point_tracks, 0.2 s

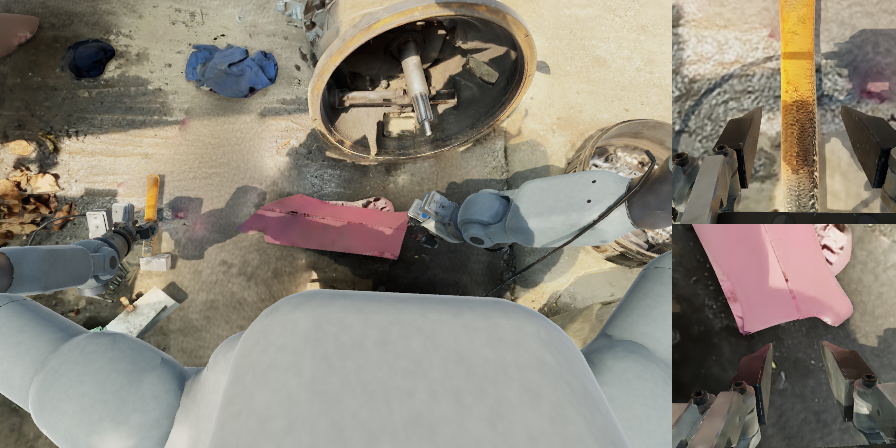R 199 17 1096, -23 9 97, 46 -87 19, 34. L -492 -6 1169, -2 -29 96, 100 -4 1, 53. Camera 1187, 0 -22 -97
0: (440.3, 226.8, 0.980)
1: (413.1, 240.7, 1.091)
2: (422.5, 221.5, 1.101)
10: (126.8, 236.1, 1.054)
11: (160.6, 221.0, 1.169)
12: (132.4, 222.2, 1.169)

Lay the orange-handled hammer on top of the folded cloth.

0: (447.0, 230.1, 0.978)
1: (418.9, 243.1, 1.089)
2: (429.0, 224.1, 1.099)
10: (127.7, 236.6, 1.059)
11: (161.3, 221.5, 1.174)
12: (133.1, 222.7, 1.174)
